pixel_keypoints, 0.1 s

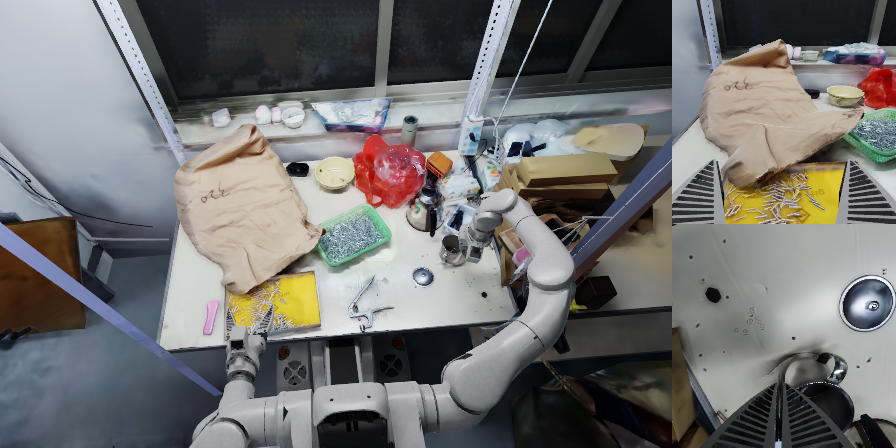R 458 98 1445, 9 40 91, -96 -21 18, 2. L -255 257 1234, -7 -55 83, 100 -8 3, 119. Camera 1378, -3 -56 -83

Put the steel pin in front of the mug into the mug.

R632511503626530504622529503
